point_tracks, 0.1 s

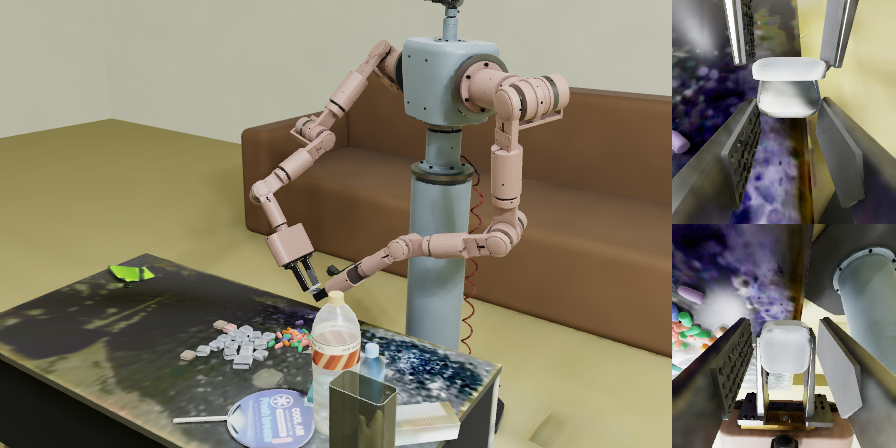R -79 183 2011, 45 89 -5, 57 -25 78, 41. L -44 212 1997, -65 44 62, 56 -28 78, 34. Camera 943, 0 -94 -34
0: (292.3, 249.1, 2.017)
1: (303.9, 287.5, 1.987)
2: (316.0, 281.1, 2.035)
10: (347.9, 279.0, 1.922)
11: (326.6, 291.1, 2.018)
12: (316.3, 297.7, 1.976)

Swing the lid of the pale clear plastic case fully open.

0: (292.2, 248.9, 2.017)
1: (303.5, 287.5, 1.985)
2: (316.1, 280.9, 2.036)
10: (348.0, 279.8, 1.921)
11: (326.3, 292.4, 2.014)
12: (316.9, 298.4, 1.976)
